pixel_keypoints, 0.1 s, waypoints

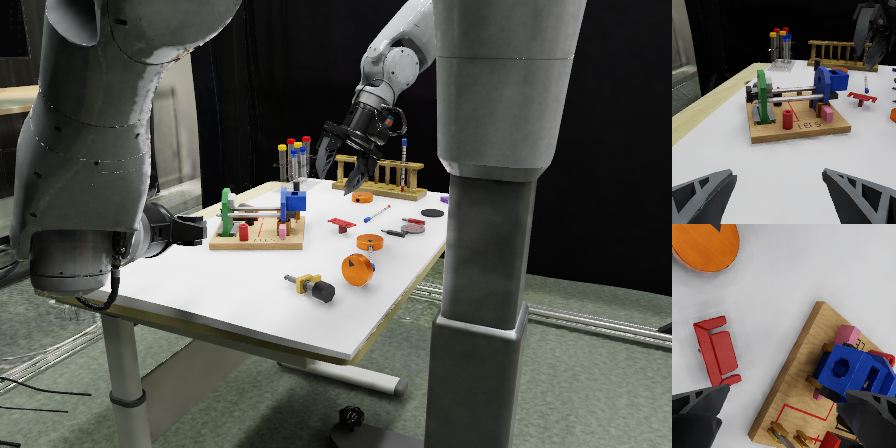R -4 -84 1120, -42 91 0, -72 -34 -60, 67. L -226 4 823, 17 -5 98, 98 6 -17, 49. Camera 389, 0 -95 -32

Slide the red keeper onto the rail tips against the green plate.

R527360509516453512488428500 L304512498370506498323501499
